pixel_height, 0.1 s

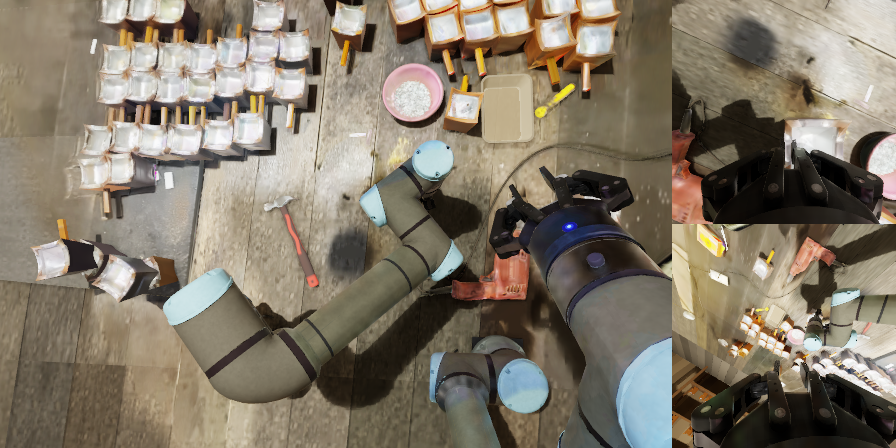R 173 491 83, 1 82 57, -85 31 -43, 35. L 84 1039 175, -1 100 0, -31 0 95, 11. Camera 1180, -13 99 8, 99 13 0

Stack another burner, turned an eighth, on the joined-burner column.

R532187689500500500501 L420189159500500500489
